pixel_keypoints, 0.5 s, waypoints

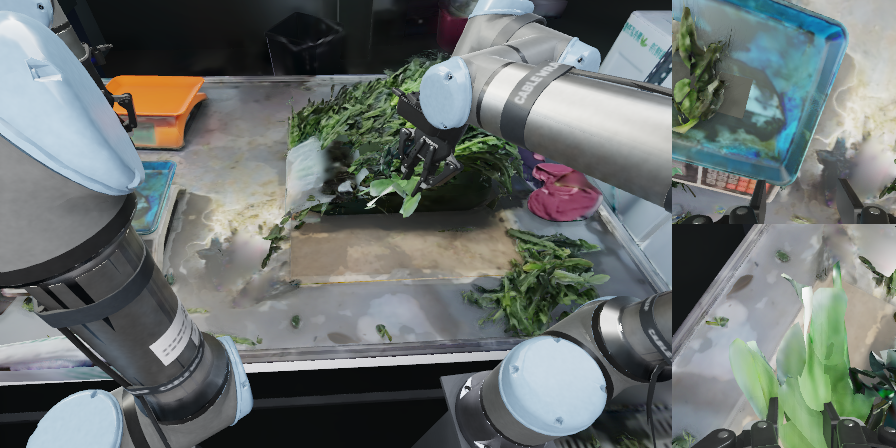R 142 -72 690, -30 75 58, -57 -63 52, 32. L -433 -150 719, 10 70 70, 92 -33 20, 51. Camera 725, 1 -64 -77

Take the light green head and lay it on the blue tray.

R516379430488463464491436469 L319266380377352396340384367
